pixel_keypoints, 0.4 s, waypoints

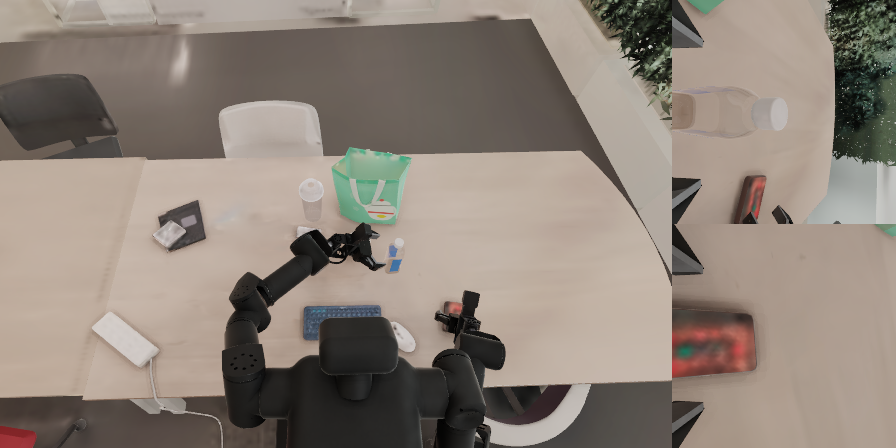R 417 323 1404, 11 -7 99, 98 20 -9, 107. L 171 96 1412, 88 13 45, 13 85 -51, 107. Camera 1414, 1 -51 -86

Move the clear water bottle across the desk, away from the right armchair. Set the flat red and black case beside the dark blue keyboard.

R624654518601633516634644516 L529538517561564520555525512
